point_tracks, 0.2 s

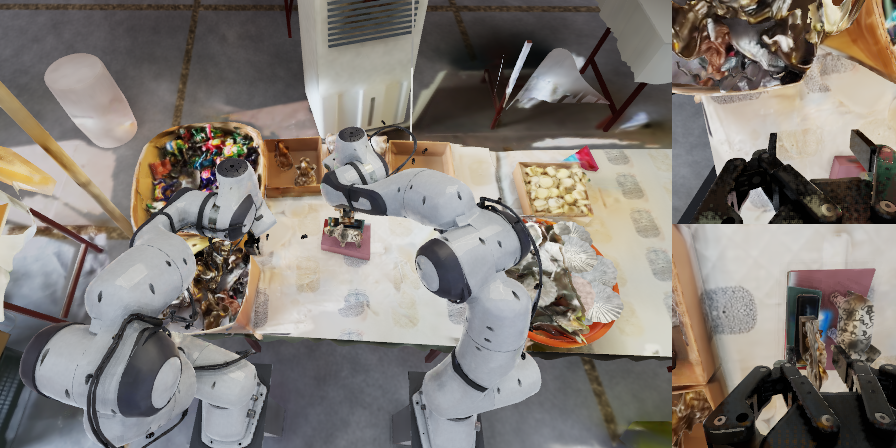R 38 -48 1299, 0 53 85, -6 84 -53, 43. L -223 49 1158, 0 50 87, 8 -86 50, 73. Camera 1250, 0 -50 -87
0: (348.6, 186.8, 1.198)
1: (347.9, 201.4, 1.316)
2: (347.1, 217.3, 1.282)
10: (251.9, 219.8, 1.054)
11: (262.3, 227.0, 1.181)
12: (256.8, 255.1, 1.135)

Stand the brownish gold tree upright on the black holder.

0: (351.6, 181.7, 1.168)
1: (350.7, 197.3, 1.286)
2: (349.9, 213.3, 1.253)
10: (252.0, 219.8, 1.054)
11: (262.3, 227.0, 1.181)
12: (256.8, 255.1, 1.135)
